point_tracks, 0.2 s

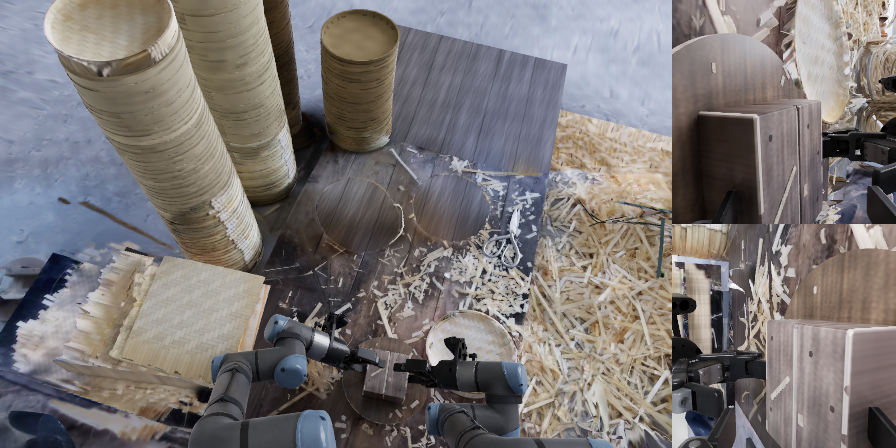R 175 404 1403, -84 12 53, 49 55 67, 88. L 107 391 1410, 84 41 34, 50 -37 -79, 88. Camera 1502, 0 -53 -85
0: (442.7, 374.7, 1.339)
1: (392.2, 365.8, 1.366)
2: (408.5, 380.1, 1.439)
10: (338.3, 353.2, 1.369)
11: (386.8, 364.6, 1.367)
12: (364.8, 370.6, 1.452)

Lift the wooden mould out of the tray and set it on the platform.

0: (442.1, 374.5, 1.341)
1: (391.6, 365.7, 1.367)
2: (407.8, 379.8, 1.440)
10: (338.8, 353.9, 1.371)
11: (387.3, 365.3, 1.368)
12: (365.4, 371.4, 1.453)
